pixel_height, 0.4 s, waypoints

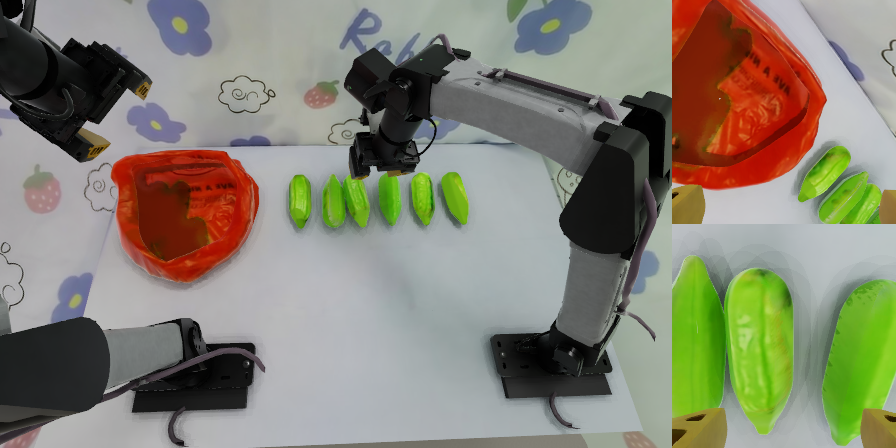R 94 531 382, -11 99 11, 98 9 17, 54. L -269 330 318, -1 89 45, 59 -36 72, 69. Camera 640, 3 89 45, 100 -3 0

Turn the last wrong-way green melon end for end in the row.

R329188095503445495499 L117116310500500500501
